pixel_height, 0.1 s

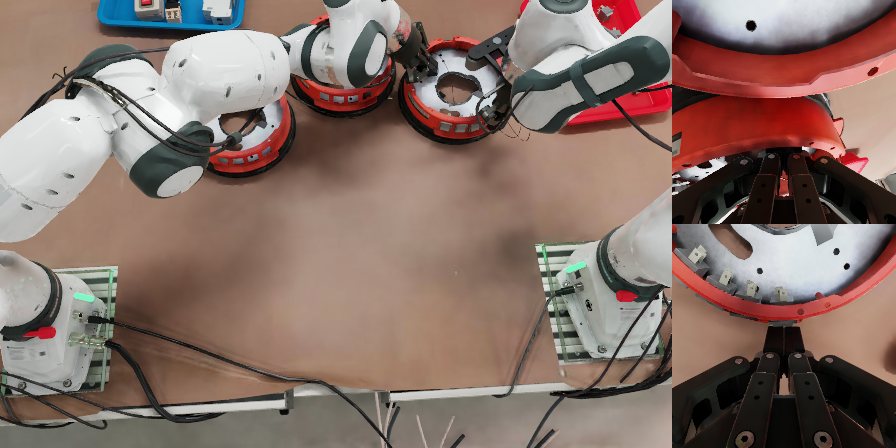R 323 1018 585, -1 100 1, 85 0 53, 0. L 200 1035 733, 54 83 16, 7 -24 97, 0. Camera 1085, 0 94 34, 100 0 0

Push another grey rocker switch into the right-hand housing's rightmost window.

R494124063499500500499 L423078026497501505499
